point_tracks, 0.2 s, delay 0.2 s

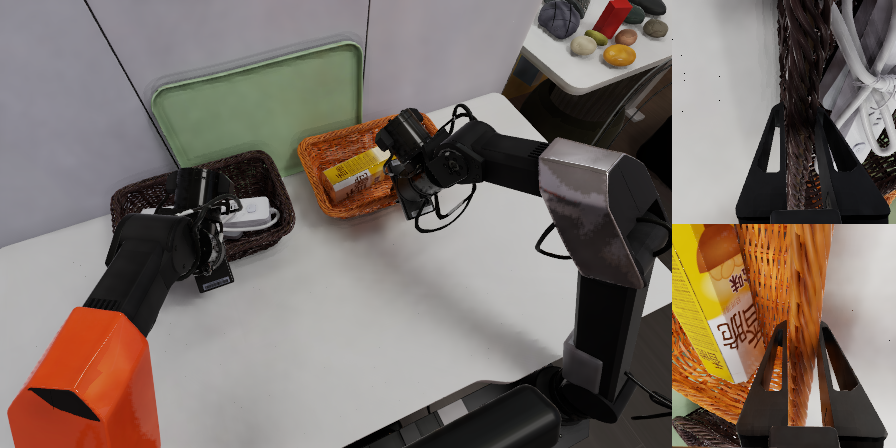R 115 -55 716, -16 11 98, 34 94 -5, 16. L -205 53 634, -17 13 98, -33 -94 6, 17. Camera 666, 0 -51 -86
0: (420.7, 181.4, 0.598)
1: (393.2, 186.4, 0.717)
2: (399.9, 204.1, 0.715)
10: (201.0, 252.0, 0.517)
11: (210.5, 245.5, 0.635)
12: (217.4, 266.2, 0.633)

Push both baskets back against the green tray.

0: (420.6, 180.9, 0.599)
1: (394.5, 189.6, 0.717)
2: (398.2, 199.5, 0.716)
10: (200.6, 251.5, 0.517)
11: (211.8, 249.6, 0.635)
12: (215.6, 260.8, 0.634)
